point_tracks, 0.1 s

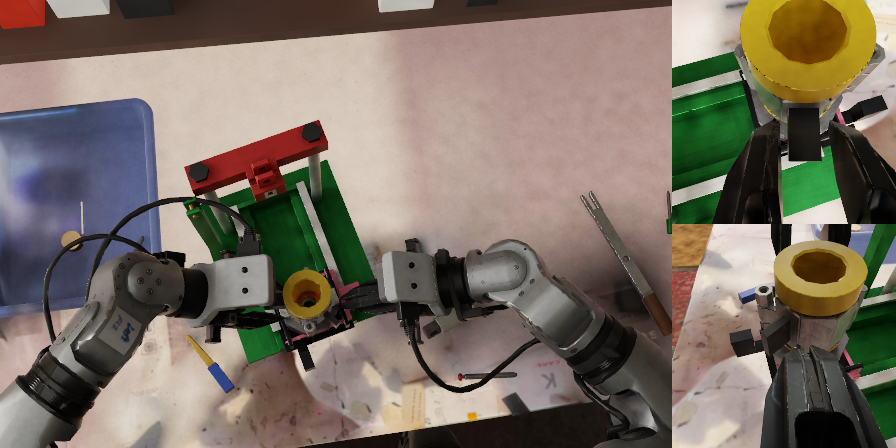R 16 82 803, -90 20 39, -9 -96 27, 2. L -66 86 814, 72 16 68, 6 96 -29, 26. Camera 899, 0 -27 -96
0: (459.3, 282.3, 0.756)
1: (351.8, 311.2, 0.800)
2: (349.8, 291.1, 0.806)
10: (180.0, 292.6, 0.732)
11: (276.1, 324.5, 0.807)
12: (274.5, 282.5, 0.820)

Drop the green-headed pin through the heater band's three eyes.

0: (487.9, 276.5, 0.746)
1: (378.4, 319.4, 0.786)
2: (374.5, 268.1, 0.802)
10: (168.3, 293.3, 0.729)
11: (265.6, 324.5, 0.805)
12: (263.6, 282.0, 0.818)
